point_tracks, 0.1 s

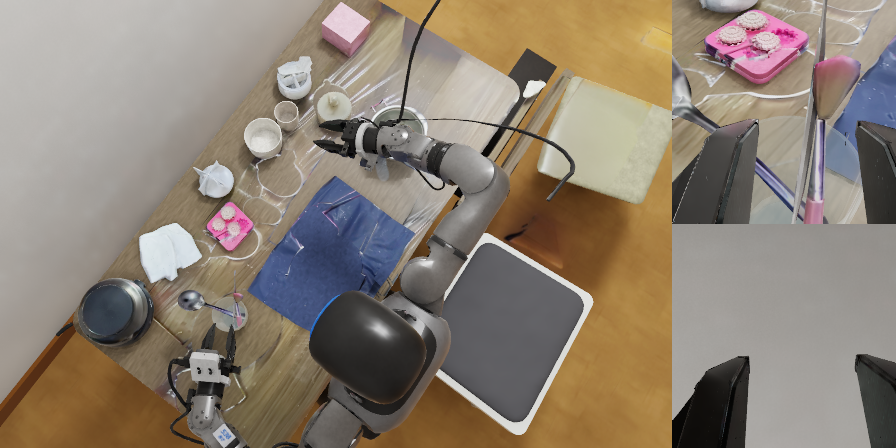R -28 -176 1050, -86 -18 47, -33 91 -24, 32. L -222 207 1045, 8 -86 50, 100 7 -5, 30. Camera 1202, 0 -25 -97
0: (376.5, 141.0, 0.993)
1: (325.9, 122.9, 1.057)
2: (317.1, 146.0, 1.044)
10: (209.9, 392.6, 0.985)
11: (234.9, 330.9, 1.044)
12: (209.7, 328.9, 1.046)

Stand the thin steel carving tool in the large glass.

0: (376.5, 141.0, 0.993)
1: (325.9, 122.8, 1.056)
2: (317.1, 146.1, 1.044)
10: (203.0, 413.4, 0.950)
11: (228.6, 347.8, 1.007)
12: (202.2, 345.8, 1.008)
